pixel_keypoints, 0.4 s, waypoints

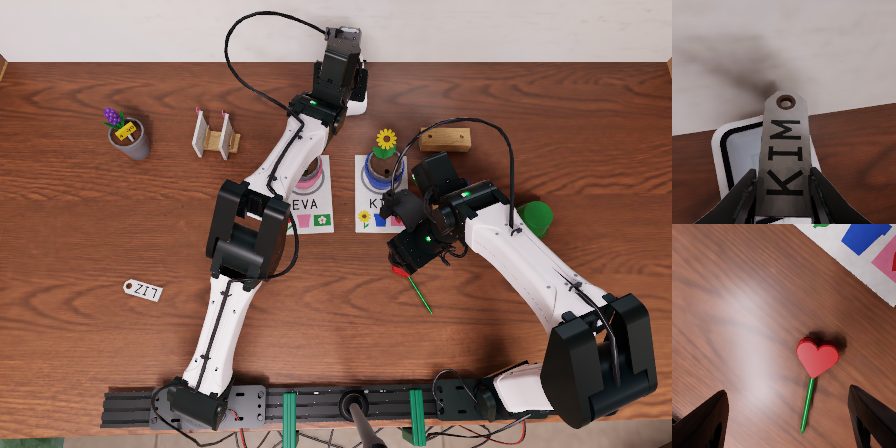R 127 52 850, -31 34 89, 75 -48 45, 61. L 23 -321 940, 18 -61 77, 98 18 -9, 27. Camera 926, 3 -33 -94

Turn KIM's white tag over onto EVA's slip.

R581499525552561529589528513 L499294498512259499503257495
